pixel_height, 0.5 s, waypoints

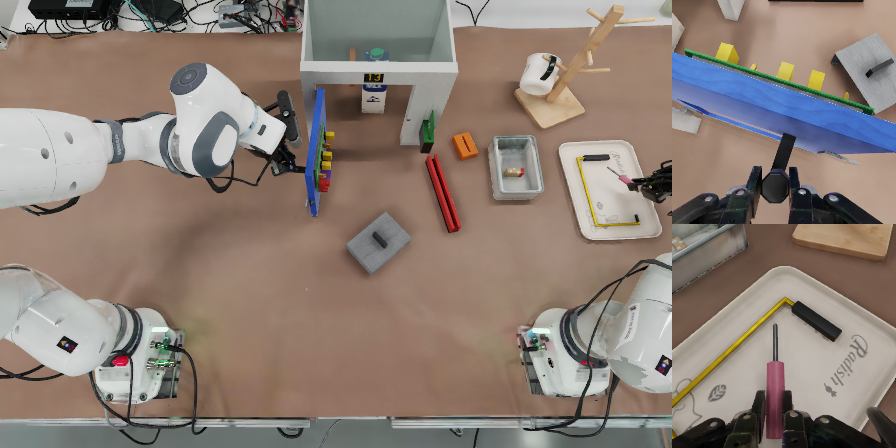R 808 979 483, -42 83 36, 68 3 73, 15. L -116 832 470, 36 93 9, 24 0 -97, 23. Camera 1043, -1 94 35, 100 1 0

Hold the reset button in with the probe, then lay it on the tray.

R635186055502499497485 L290163211500500500477
